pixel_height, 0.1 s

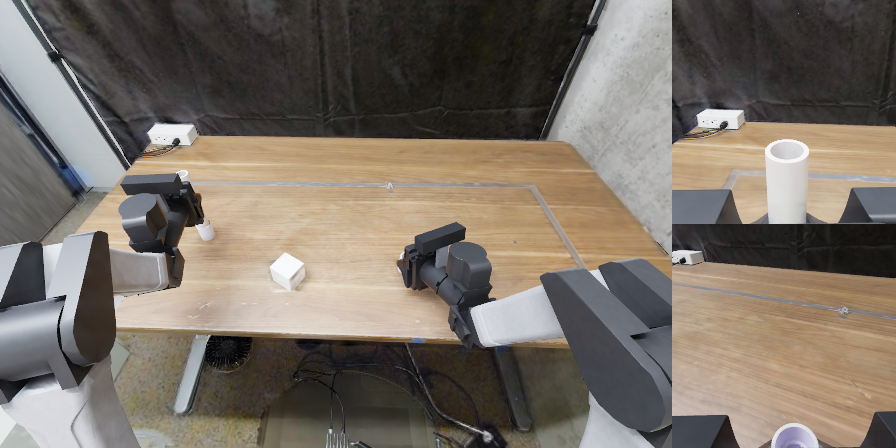R 156 578 431, -38 29 88, 92 1 39, 30. L -332 481 542, -6 1 100, 100 0 6, 23. Camera 604, 0 72 69, 100 1 0

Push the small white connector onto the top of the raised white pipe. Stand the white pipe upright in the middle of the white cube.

R409242101499490500470 L192186170498509500477
